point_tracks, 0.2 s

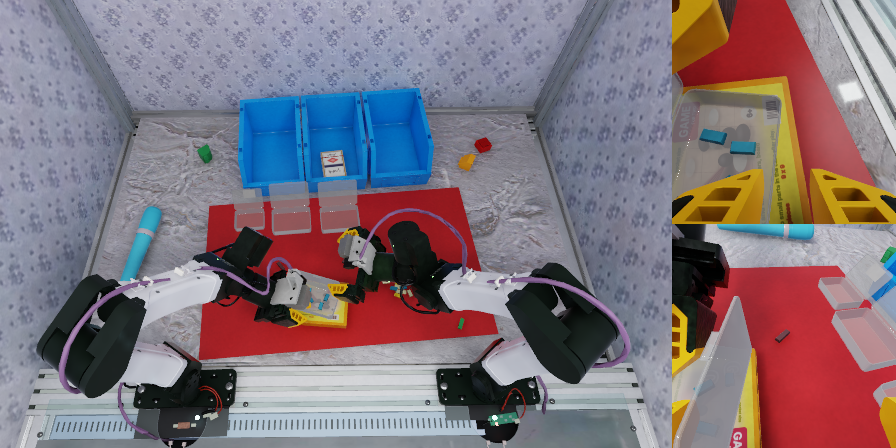R 5 83 930, -87 -2 48, 21 -92 34, 93. L -68 182 927, 76 47 45, -21 83 -52, 24. Camera 950, -1 -50 -86
0: (392.2, 267.7, 0.872)
1: (332.7, 289.9, 0.911)
2: (344.1, 238.5, 0.949)
10: (254.7, 288.0, 0.874)
11: (300.6, 321.5, 0.916)
12: (305.9, 301.7, 0.939)

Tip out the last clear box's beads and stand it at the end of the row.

0: (392.2, 267.6, 0.872)
1: (332.7, 289.9, 0.911)
2: (344.1, 238.4, 0.949)
10: (256.8, 289.1, 0.883)
11: (303.1, 320.3, 0.926)
12: (307.8, 301.4, 0.947)
